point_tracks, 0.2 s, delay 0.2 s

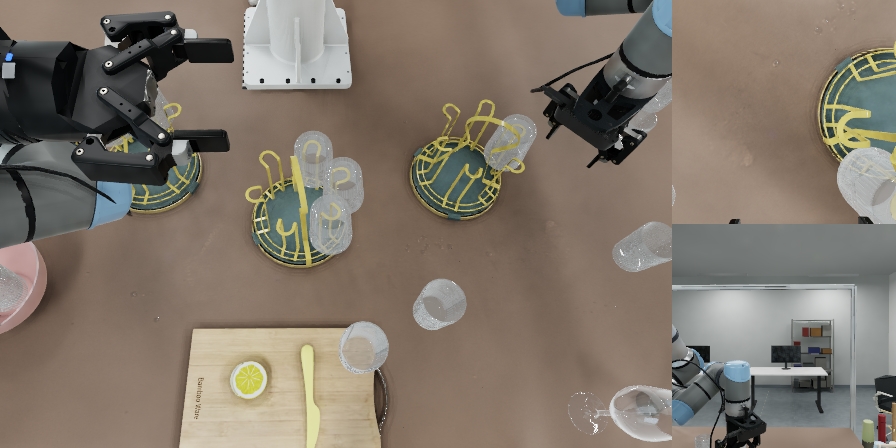R -83 -104 344, 100 -3 9, 6 92 -40, 88. L 407 -130 750, 2 40 92, -69 -66 30, 79. Camera 815, 7 -41 -91
0: (73.6, 93.7, 0.333)
1: (233.8, 42.7, 0.365)
2: (229.1, 150.6, 0.323)
10: (608.7, 104.4, 0.640)
11: (546.5, 132.4, 0.765)
12: (595.2, 167.1, 0.735)

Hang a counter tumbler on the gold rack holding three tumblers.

0: (73.4, 93.7, 0.334)
1: (233.6, 42.8, 0.365)
2: (228.7, 150.7, 0.323)
10: (691.7, 179.7, 0.660)
11: (613.1, 208.8, 0.774)
12: (670.6, 217.3, 0.766)
